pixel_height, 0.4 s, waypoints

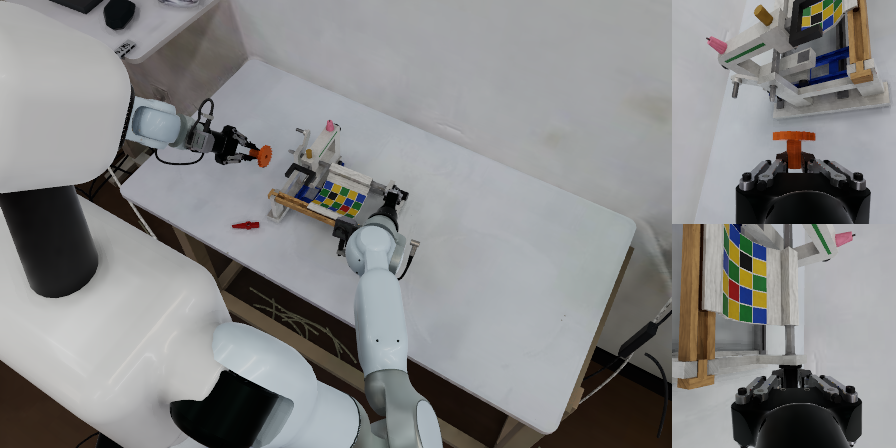R 118 1069 784, 24 49 84, 23 -87 45, 21. L -218 1090 926, 58 73 35, -31 60 -74, 19. Camera 1183, -2 84 55, 100 2 0

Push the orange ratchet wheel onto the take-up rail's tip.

R396194114500500501496 L265145107516498503481
